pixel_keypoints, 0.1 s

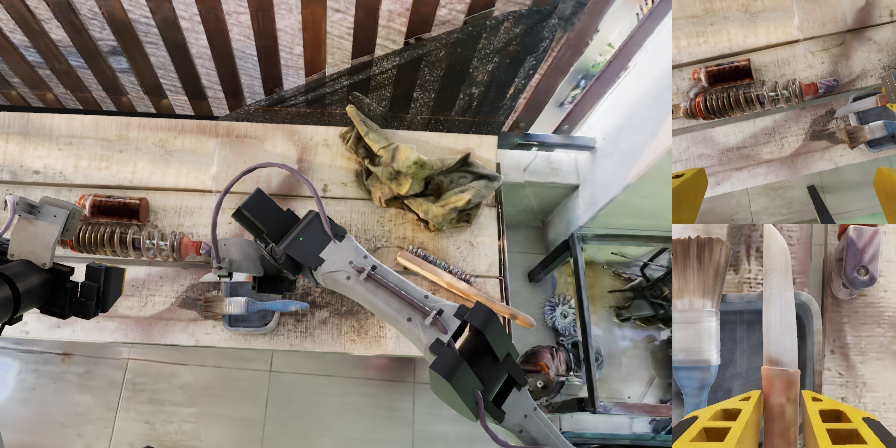R -125 85 875, -42 30 86, 0 -94 33, 21. L -336 52 676, 16 -18 97, 97 23 -12, 94. Camera 904, -2 -38 -92

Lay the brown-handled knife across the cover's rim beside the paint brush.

R448554498423587501424570493 L173602500284575500205544500
